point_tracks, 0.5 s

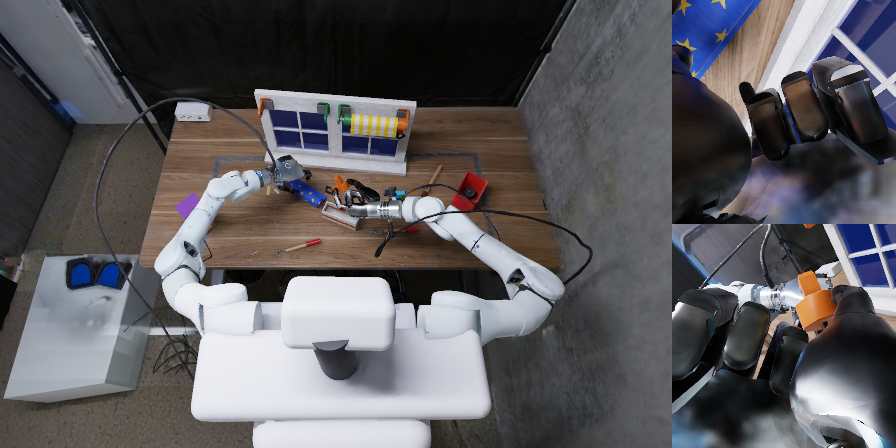R 23 -120 1257, -55 -76 35, 81 -59 -1, 36, tips -24 -139 245, -23 -187 246, -5 -142 145, 20 -138 143, 37 -147 131. L -127 -145 1466, 18 25 95, 57 -82 10, 50, tips -47 137 233, -47 197 231, -20 155 132, 0 156 130, 15 166 116. Camera 1308, -2 -46 -89
0: (365.4, 214.5, 1.215)
1: (336.3, 191.2, 1.258)
2: (350.6, 180.7, 1.257)
3: (-0.024, -0.139, 0.245)
4: (-0.023, -0.187, 0.246)
5: (-0.005, -0.142, 0.145)
6: (0.020, -0.138, 0.143)
7: (0.037, -0.147, 0.131)
10: (291.9, 172.5, 1.352)
11: (306.8, 176.9, 1.470)
12: (295.8, 192.2, 1.463)
13: (-0.047, 0.137, 0.233)
14: (-0.047, 0.197, 0.231)
15: (-0.020, 0.155, 0.132)
16: (0.000, 0.156, 0.130)
17: (0.015, 0.166, 0.116)

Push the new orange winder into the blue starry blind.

0: (365.5, 214.5, 1.215)
1: (339.3, 189.1, 1.257)
2: (347.7, 182.9, 1.257)
3: (-0.024, -0.138, 0.245)
4: (-0.024, -0.188, 0.246)
6: (0.021, -0.138, 0.143)
10: (292.6, 176.6, 1.371)
11: (307.5, 180.6, 1.489)
12: (296.1, 196.3, 1.481)
13: (-0.046, 0.138, 0.233)
